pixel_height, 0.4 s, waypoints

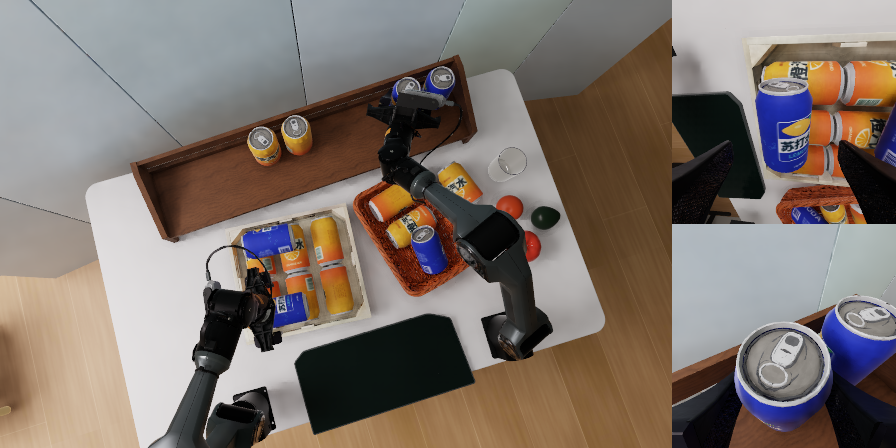R 163 1009 453, 16 49 85, 98 1 -19, 66. L -135 985 -34, 20 98 -5, -21 10 97, 93. Camera 1152, 0 99 15, 100 0 0

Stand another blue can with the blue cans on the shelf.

R404098140499499500510 L279311111496501500499
